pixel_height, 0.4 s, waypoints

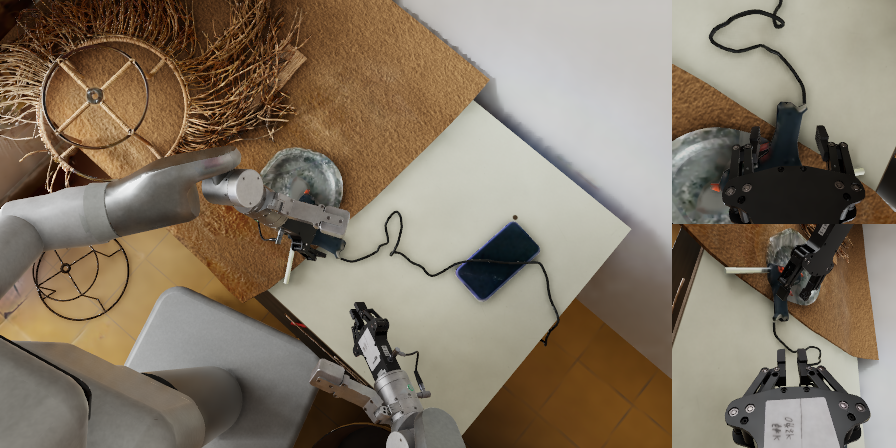R 41 1095 67, -34 47 81, 38 -72 58, 12. L -24 1149 211, 54 83 -15, -26 -1 -97, 58. Camera 1204, 0 98 20, 100 0 0

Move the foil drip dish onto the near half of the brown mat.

R359312109500500500501 L277217121500499499501
